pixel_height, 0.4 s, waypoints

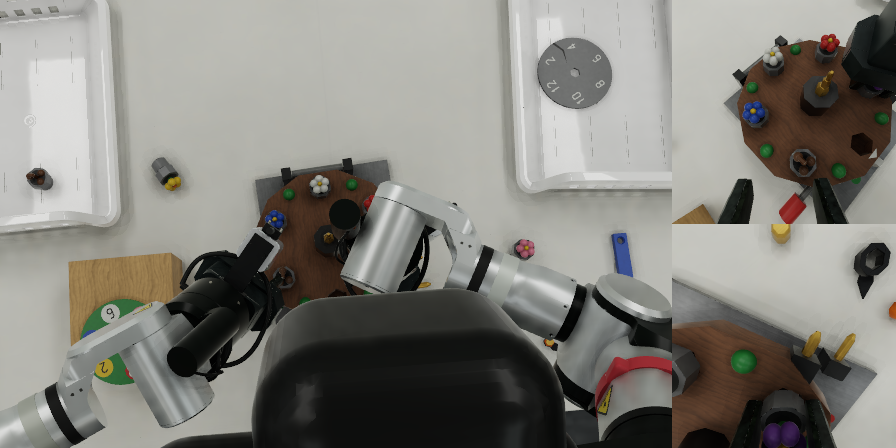R 63 1105 152, 3 100 2, 58 0 -82, 30. L -106 1035 125, 34 81 48, 81 1 -58, 41. Camera 1181, 0 98 19, 100 0 0

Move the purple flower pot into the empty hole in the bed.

R380263075500499500512 L256276146500500500501
